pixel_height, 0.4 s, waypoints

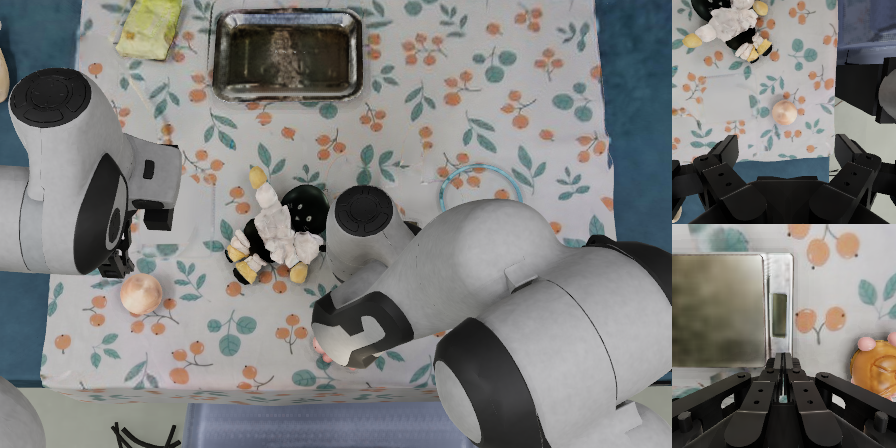R 29 1245 347, -1 100 0, -8 0 -100, 1. L -253 972 337, -2 100 -3, -5 -4 -100, 85. Camera 1278, 0 94 34, 100 0 0

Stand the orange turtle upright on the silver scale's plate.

R351313067499517499556
